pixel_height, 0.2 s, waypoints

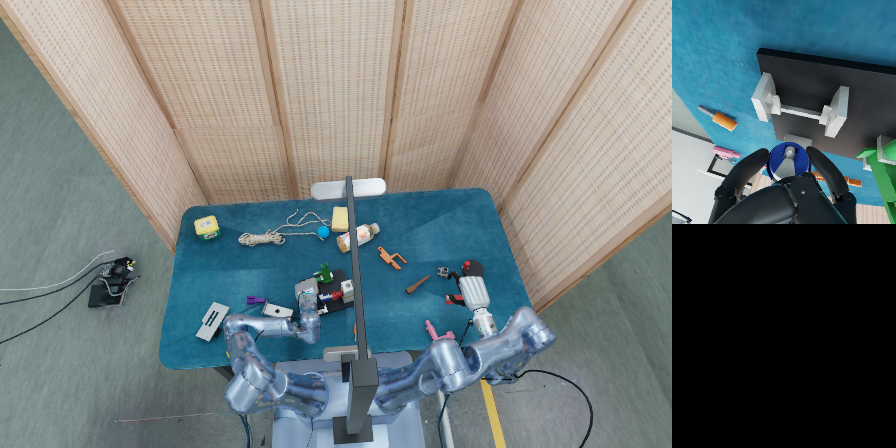R 370 1212 523, -73 60 32, -5 -52 85, 48, tips -35 95 119, -52 131 136, -52 87 95, -55 85 65, -70 83 53. L -68 1342 531, 67 74 -4, -25 27 93, 33, tips 21 100 116, 45 123 139, 38 76 82, 48 74 63, 62 70 51. Camera 1406, -1 84 54, 100 1 0

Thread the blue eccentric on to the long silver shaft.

R451287194500501500505t501501499i500498500 L323300064500500500467t500500501i500500500l500500500
